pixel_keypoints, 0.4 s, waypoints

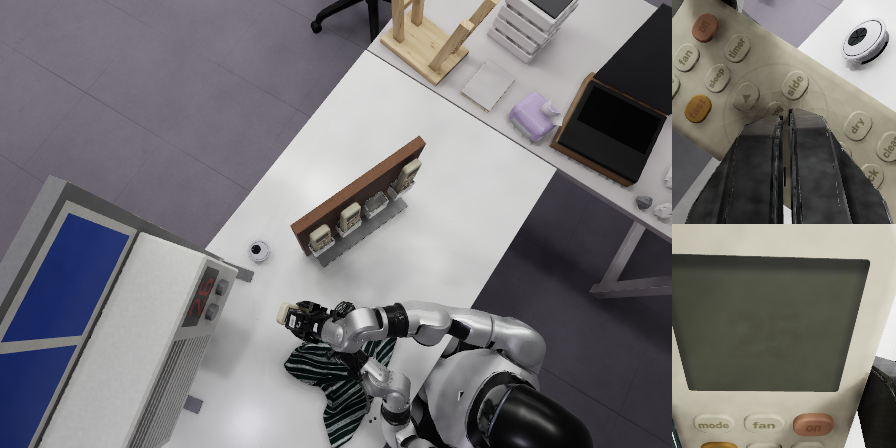R -90 206 864, -62 -4 78, 26 -95 16, 47. L -39 227 880, -72 -60 35, 59 -27 76, 0. Camera 1089, 0 -23 -97

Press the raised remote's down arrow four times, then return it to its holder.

R493657500459644504461630496 L520704506485644508479651509
